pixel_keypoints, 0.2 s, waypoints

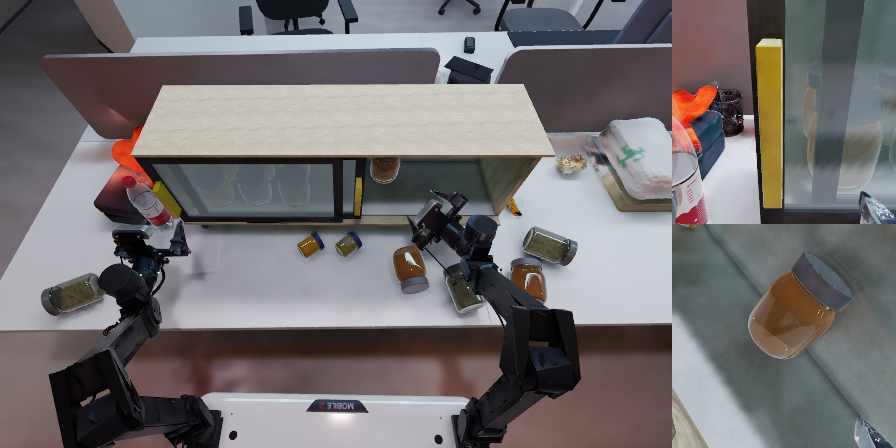R 230 -46 867, -49 -62 62, 61 -75 -27, 88. L -427 3 801, 1 -85 53, 100 0 -1, 88. Camera 891, -1 -52 -85

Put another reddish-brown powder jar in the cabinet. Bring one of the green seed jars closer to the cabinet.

R617520510573514526596460526 L307571495344502499298509505
